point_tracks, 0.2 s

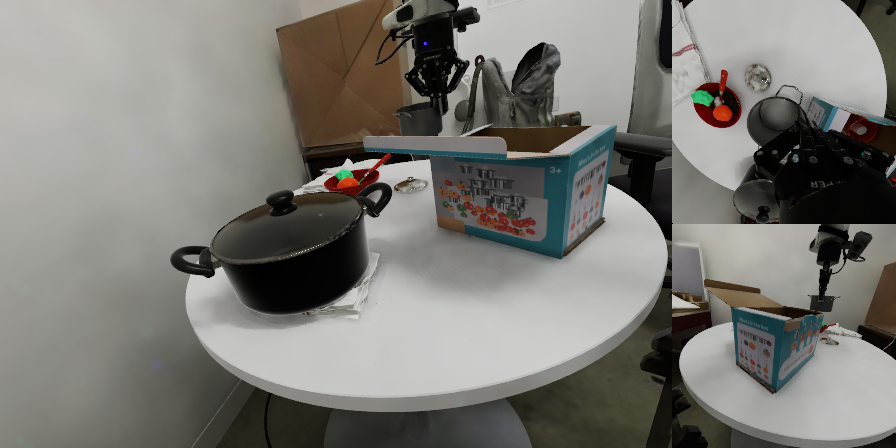R 217 -242 680, 22 87 43, 77 12 -63, 7. Camera 313, -21 -89 -40
0: (433.7, 46.2, 0.628)
1: (432.8, 110.2, 0.688)
2: (445.4, 108.8, 0.671)

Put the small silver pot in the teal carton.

0: (453.3, 12.5, 0.556)
1: (453.0, 87.0, 0.611)
2: (462.7, 85.6, 0.596)
